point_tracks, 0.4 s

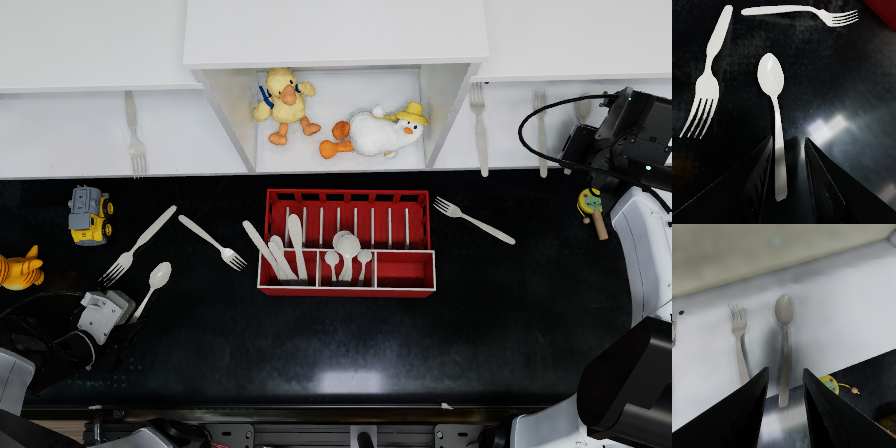R 411 -131 763, 23 -36 90, 94 33 -10, 32. L -350 166 818, 43 -26 86, 80 55 -23, 32. Camera 848, -2 -27 -96
0: (608.9, 161.9, 0.655)
1: (571.1, 139.0, 0.766)
2: (602.7, 149.1, 0.761)
10: (73.6, 352.8, 0.714)
11: (146.7, 327.3, 0.812)
12: (125.8, 309.7, 0.824)

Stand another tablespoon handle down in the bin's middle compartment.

0: (608.9, 162.0, 0.655)
1: (571.1, 139.2, 0.766)
2: (602.5, 149.1, 0.761)
10: (79.6, 288.0, 0.669)
11: (147.3, 302.0, 0.775)
12: (118.5, 276.1, 0.794)
